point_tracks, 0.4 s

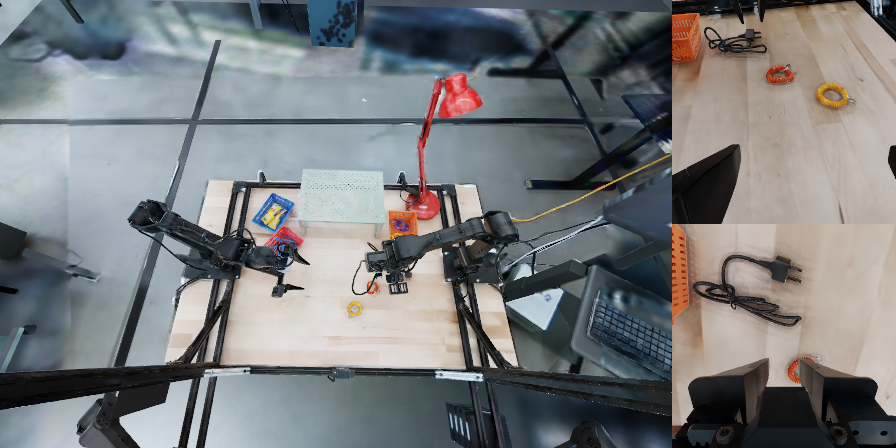R 195 171 968, 1 42 91, 9 90 -42, 27. L -109 174 911, 83 36 42, -17 89 -42, 79. Camera 1043, 0 -43 -90
0: (397.1, 262.2, 0.859)
1: (389.5, 265.7, 0.978)
2: (391.8, 278.6, 0.958)
10: (270.0, 265.3, 0.860)
11: (300.2, 290.5, 0.890)
12: (306.7, 261.7, 0.931)

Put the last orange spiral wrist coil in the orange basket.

0: (369.7, 286.0, 0.838)
1: (367.6, 286.9, 0.956)
2: (364.9, 300.3, 0.937)
10: (270.0, 265.3, 0.860)
11: (300.2, 290.5, 0.890)
12: (306.7, 261.8, 0.931)
